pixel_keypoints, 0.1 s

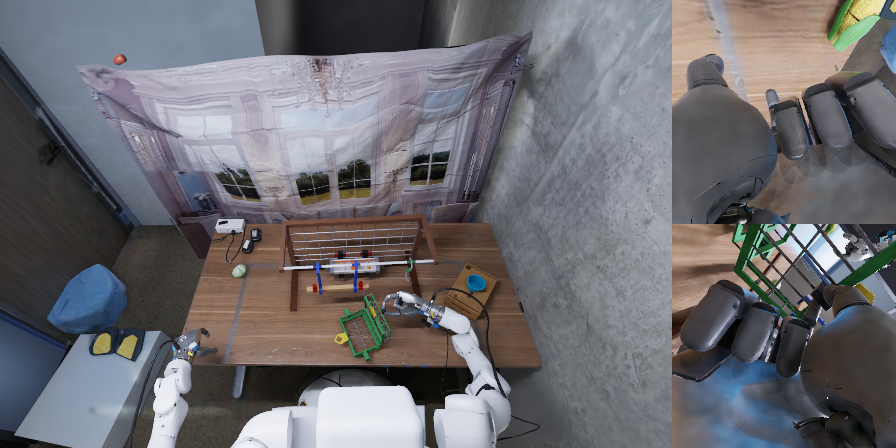R 188 336 1253, -87 49 3, 39 72 -58, 8, tips -44 -157 227, -45 -173 228, -17 -147 130, 6 -146 128, 25 -145 122. L -484 464 1245, 10 61 79, -66 -55 51, 59, tips -86 132 220, -86 202 220, -37 148 124, -17 150 124, 3 154 118. Camera 1346, -3 -63 -77

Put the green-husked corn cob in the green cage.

R575607502547626500549632505t500500500i500500500r500500500 L354663498362668499374692498r500500500
